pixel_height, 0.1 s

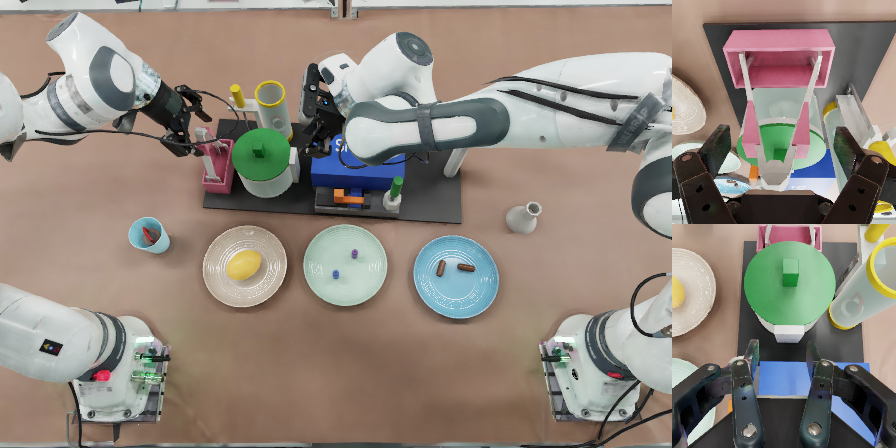R -72 835 500, -54 84 3, 6 0 100, 46. L -309 869 531, 41 91 -5, 9 1 100, 85. Camera 1034, -1 94 34, 100 1 0

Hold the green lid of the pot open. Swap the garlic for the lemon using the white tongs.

R284140186499502499501 L205140168503498525500
